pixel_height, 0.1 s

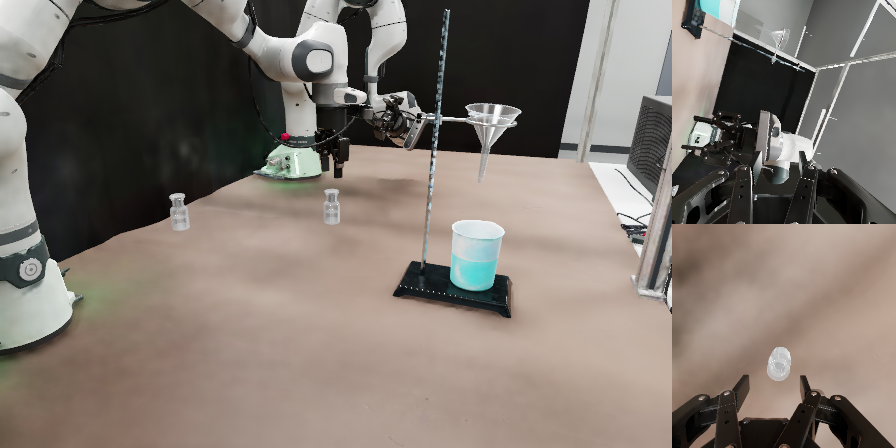R -11 289 1133, 1 100 2, 48 1 -88, 66. L 133 152 1297, -34 -38 -86, 44 -87 21, 49. Camera 430, 0 36 93, 100 0 0

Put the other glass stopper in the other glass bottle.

R332171141500500500501 L383110278500500500501
